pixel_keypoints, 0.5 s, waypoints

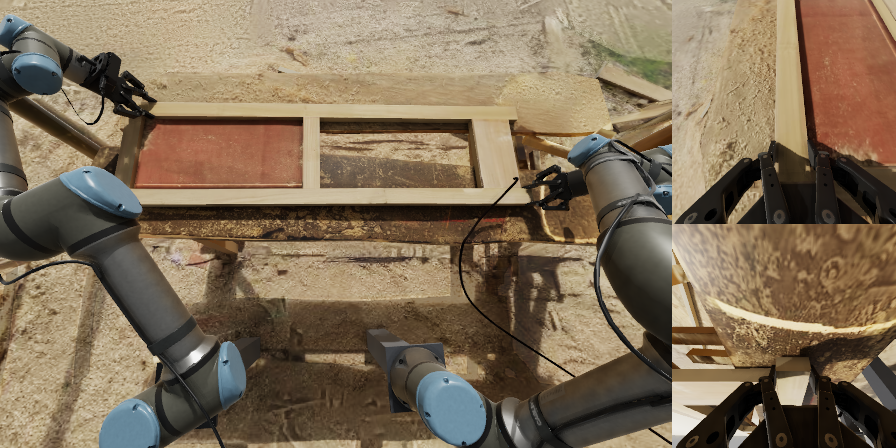R 605 -88 879, -53 20 82, 1 97 -23, 50. L -593 -371 897, 46 21 86, 1 97 -24, 50. Camera 834, 3 -24 -97

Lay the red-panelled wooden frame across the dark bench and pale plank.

R736442506689453500691466511 L275295506316336511319324500
